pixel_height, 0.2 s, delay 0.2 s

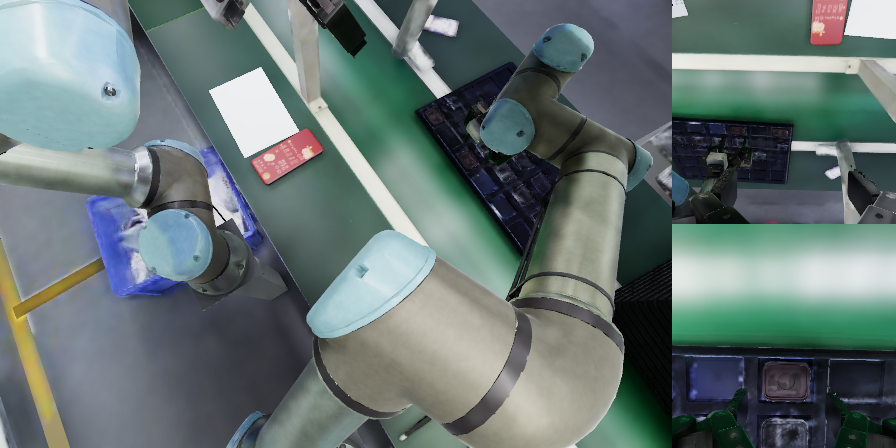R 340 700 377, 0 100 0, -51 0 86, 66. L 4 339 364, 42 87 24, -54 3 84, 88. Camera 765, 0 96 27, 100 0 0

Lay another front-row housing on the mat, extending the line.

R476150062500500500501 L339025425500500500501
